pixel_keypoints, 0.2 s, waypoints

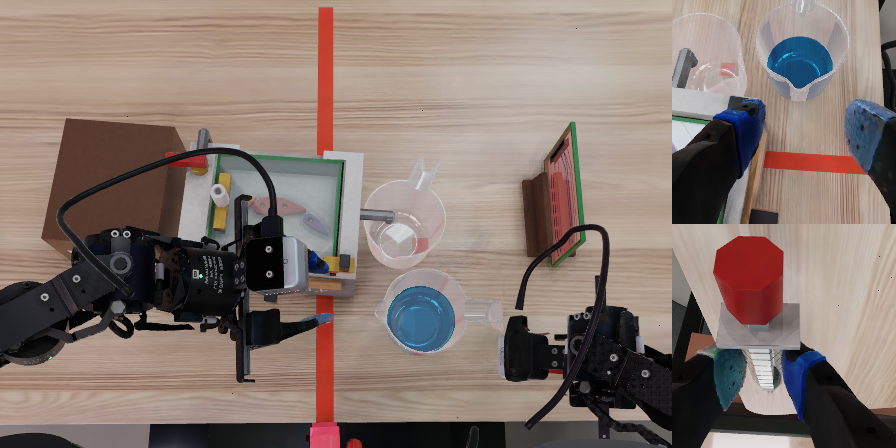R 283 155 822, 29 25 92, 6 -97 24, 18. L -12 66 720, 82 13 55, 5 96 -29, 40. Camera 896, 0 -29 -96

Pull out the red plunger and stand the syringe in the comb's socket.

R774696475758726485759690481 L417568483527638490526550488
